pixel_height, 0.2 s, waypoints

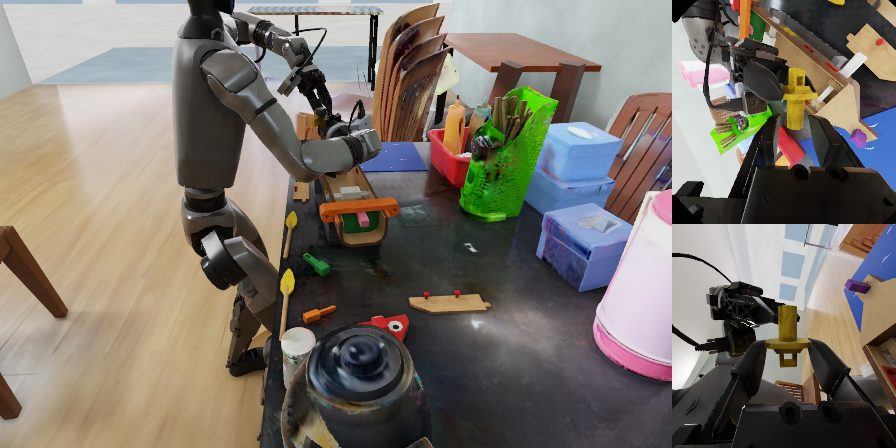R -37 324 968, -46 -11 88, 9 98 17, 44. L -25 311 995, 45 75 -49, -49 66 57, 32. Camera 519, 0 54 84, 100 0 0

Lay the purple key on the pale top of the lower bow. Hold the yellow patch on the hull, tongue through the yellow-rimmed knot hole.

R320120196500500500456 L325111208501500499500
